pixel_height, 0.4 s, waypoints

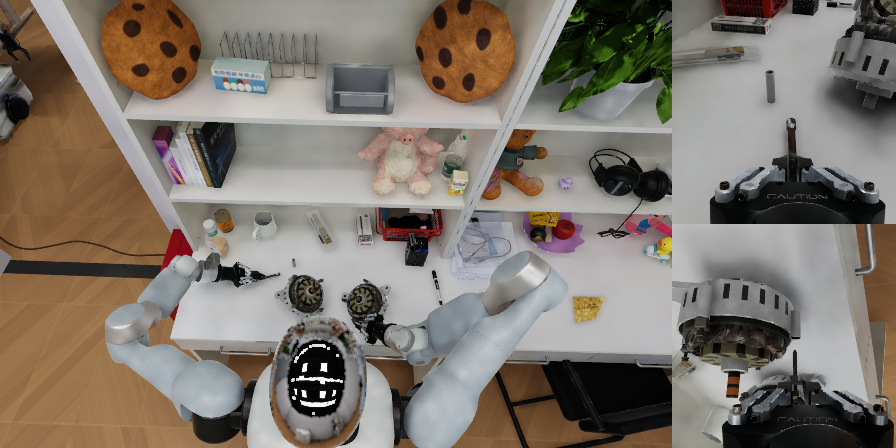R 75 1258 481, -51 70 49, -36 34 -87, 13. L -260 1350 688, 79 58 20, 25 0 -97, 10. Camera 1368, 1 82 57, 100 -1 0

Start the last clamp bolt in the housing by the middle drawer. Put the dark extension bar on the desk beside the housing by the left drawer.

R357322100500500500487 L264278015500500500490
